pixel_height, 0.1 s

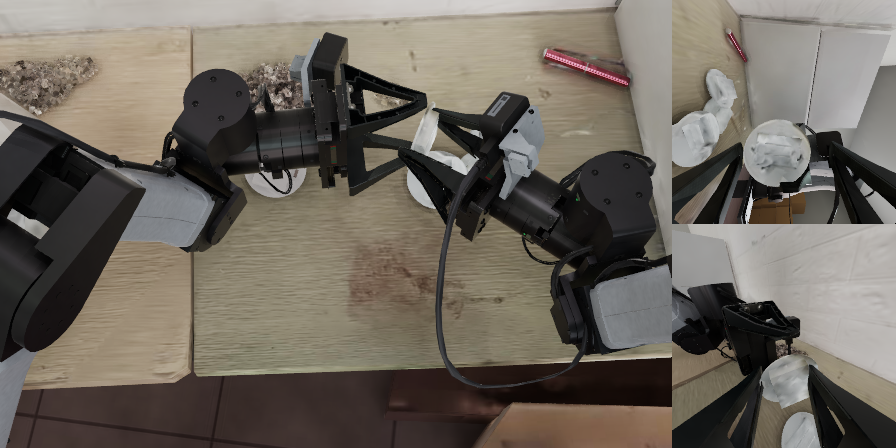R 96 715 361, -79 7 60, 61 4 79, 50. L 80 721 377, 99 -4 10, -4 -100 5, 91. Camera 839, 1 93 36, 100 -1 0

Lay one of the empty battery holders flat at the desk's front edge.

R429134135505500501474 L419129116498499500501
